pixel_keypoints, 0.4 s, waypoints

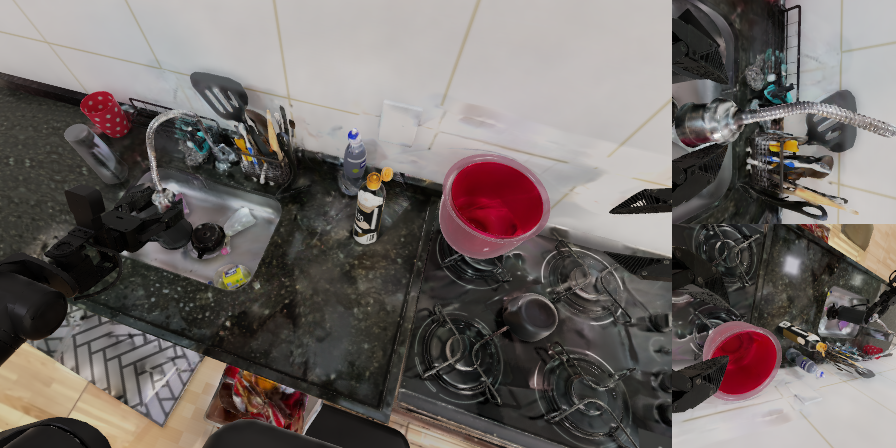R 396 13 498, -56 -1 83, 27 -95 17, 59. L -385 -65 794, 29 -57 77, 95 27 -15, 70. Camera 815, 0 -46 -89

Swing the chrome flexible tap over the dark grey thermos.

R879518501768555499775473501 L280494508341461504306442508
